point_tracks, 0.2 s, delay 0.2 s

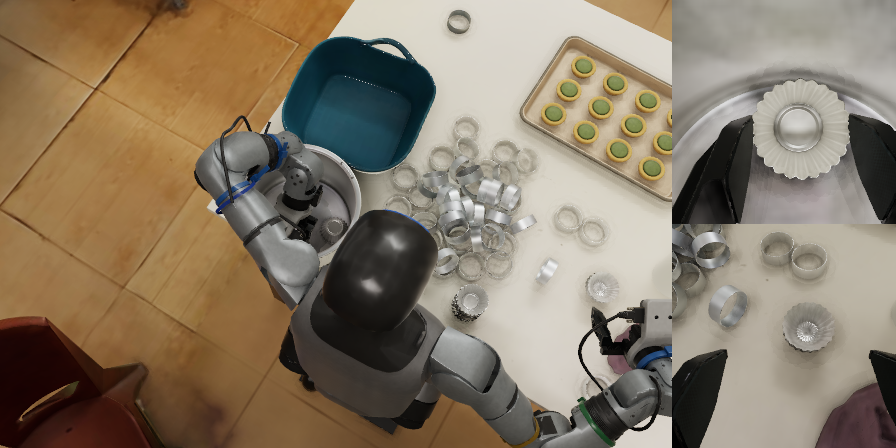R 458 142 1077, -5 -54 84, 100 1 7, 82. L -97 40 1211, -28 75 60, -88 -45 15, 51. Camera 1183, 0 -33 -94
0: (655.2, 366.2, 0.976)
1: (590.8, 312.4, 1.074)
2: (652.4, 312.8, 1.081)
10: (298.1, 194.4, 1.139)
11: (265.1, 237.4, 1.217)
12: (299.2, 255.0, 1.206)

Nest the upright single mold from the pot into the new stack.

10: (297.7, 192.6, 1.131)
11: (274.2, 241.1, 1.205)
12: (288.7, 248.6, 1.201)
